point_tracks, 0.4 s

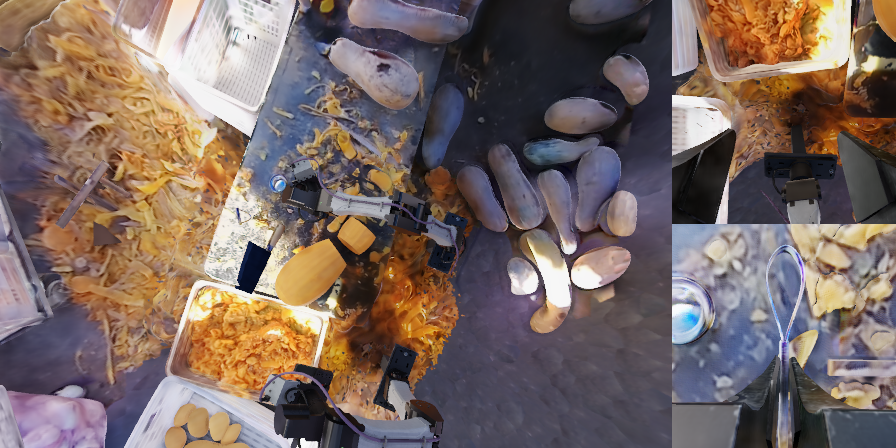R -97 -148 1286, -24 -64 73, 93 -38 -3, 7. L -73 427 963, -42 -5 91, 37 -92 12, 87. Camera 1307, 0 -13 -99
0: (315.0, 202.1, 1.198)
1: (304.6, 183.2, 1.287)
2: (311.8, 180.2, 1.286)
10: (326.2, 410.3, 0.855)
11: (315.9, 367.1, 0.970)
12: (300.4, 406.8, 0.957)

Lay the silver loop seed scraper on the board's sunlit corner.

0: (314.2, 199.3, 1.157)
1: (302.9, 177.8, 1.238)
2: (308.5, 175.7, 1.239)
10: (326.2, 410.3, 0.854)
11: (316.0, 367.1, 0.970)
12: (300.4, 406.8, 0.957)
